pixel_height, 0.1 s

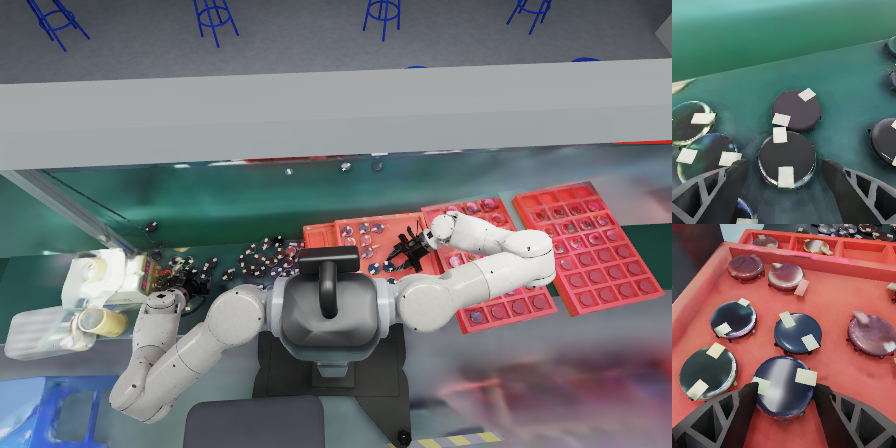R 203 1165 440, -66 71 -25, -35 0 94, 39. L -500 1234 422, 15 71 69, 98 0 -22, 52. Camera 1253, 0 89 46, 100 0 0

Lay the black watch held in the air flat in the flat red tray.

R392265085500500500461 L203276016500500500499
